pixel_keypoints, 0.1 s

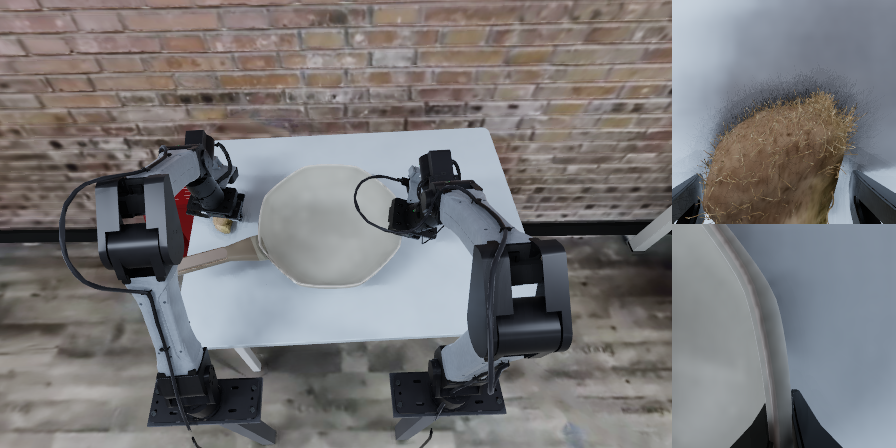R 126 7 875, -37 20 91, 92 22 33, 7. L -275 -22 981, 5 41 91, 99 12 -11, 78. Camera 829, -2 -54 -84

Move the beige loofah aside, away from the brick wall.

R589486500553504501562507499 L371449494409488494368480495
